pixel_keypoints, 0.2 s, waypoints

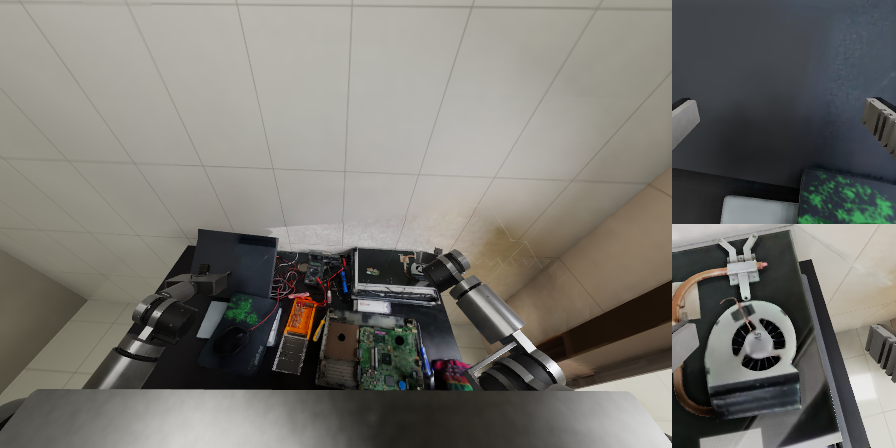R 381 158 862, 16 20 97, 95 22 -21, 78. L -431 182 777, -2 -4 100, 100 0 2, 78. Base. Camera 841, 1 -72 -70

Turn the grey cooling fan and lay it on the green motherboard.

R596552518576551515601561512 B500500501
